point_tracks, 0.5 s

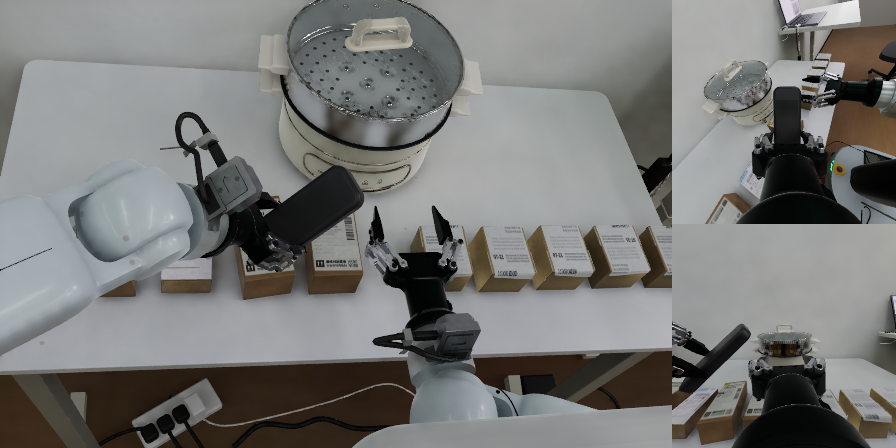R 94 -19 875, -12 -79 60, 98 -1 19, 82. L -62 5 829, 39 4 92, 49 84 -24, 62. Camera 915, 16 -53 -83
0: (422.9, 284.6, 0.803)
1: (368.5, 210.2, 0.865)
2: (440.6, 209.9, 0.885)
10: (239.1, 224.0, 0.718)
11: (303.0, 254.7, 0.819)
12: (273.0, 201.6, 0.839)

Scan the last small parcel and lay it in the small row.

0: (453.1, 274.6, 0.789)
1: (395.4, 199.2, 0.850)
2: (468.9, 199.2, 0.870)
10: (202.9, 240.8, 0.742)
11: (254.0, 270.6, 0.846)
12: (243.7, 243.1, 0.859)
